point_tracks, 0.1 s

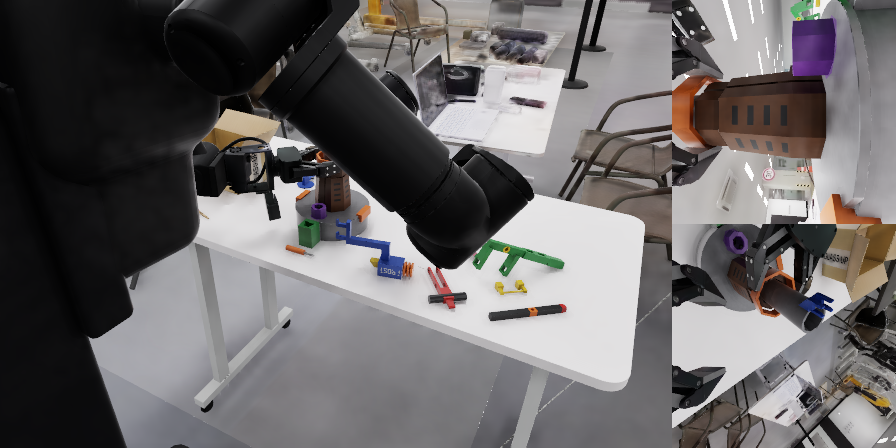R 74 -149 1040, 10 4 99, 78 -62 -5, 68. L -8 -145 1128, 96 -15 22, -26 -51 82, 71. Camera 631, -1 -85 -52
0: (369.9, 139.6, 0.921)
1: (355.0, 165.1, 1.042)
2: (388.5, 138.6, 1.038)
10: (279.6, 165.9, 1.102)
11: (327.5, 151.3, 1.165)
12: (338.0, 167.9, 1.091)

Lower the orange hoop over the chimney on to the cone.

0: (369.8, 139.7, 0.921)
1: (354.8, 165.2, 1.042)
2: (388.4, 138.6, 1.038)
10: (279.8, 168.4, 1.105)
11: (329.8, 157.3, 1.151)
12: (335.5, 166.3, 1.111)
